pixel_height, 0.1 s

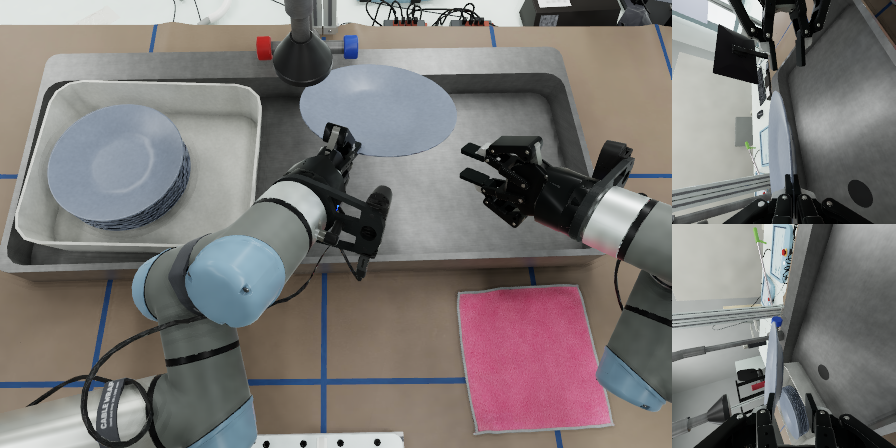R 199 543 300, -67 42 62, 16 89 -43, 40. L 30 534 316, 38 53 76, -12 84 -53, 4. Camera 801, 1 94 35, 100 -2 0

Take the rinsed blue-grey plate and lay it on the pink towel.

R454154249500500500501 L361155251508505495496
